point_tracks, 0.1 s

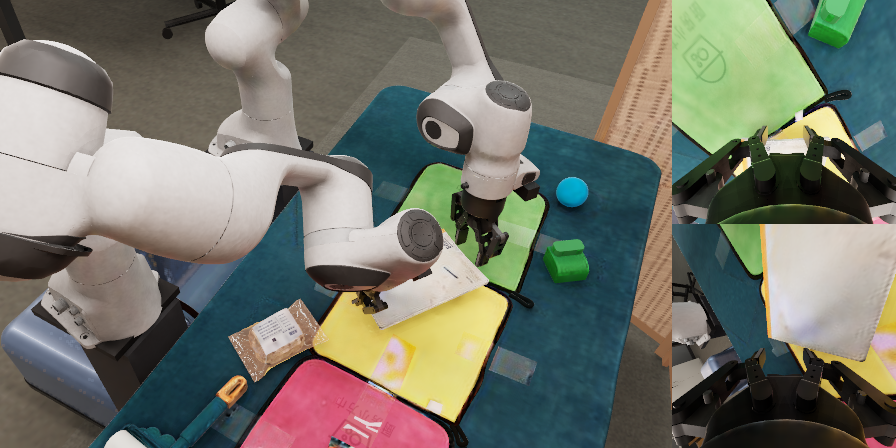R 27 103 1061, -25 27 93, 38 91 -17, 59. L 254 45 1115, -1 73 68, 45 61 -65, 55. Camera 904, 0 -69 -72
0: (371.7, 268.2, 0.949)
1: (342.9, 261.3, 1.067)
2: (360.0, 302.5, 1.054)
10: (483.1, 199.6, 1.033)
11: (483.7, 261.4, 1.091)
12: (459.8, 235.7, 1.140)

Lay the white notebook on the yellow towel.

0: (387.8, 278.0, 0.924)
1: (360.2, 269.1, 1.044)
2: (379.6, 310.8, 1.031)
10: (470.5, 225.1, 1.008)
11: (469.0, 286.1, 1.069)
12: (444.8, 257.7, 1.115)
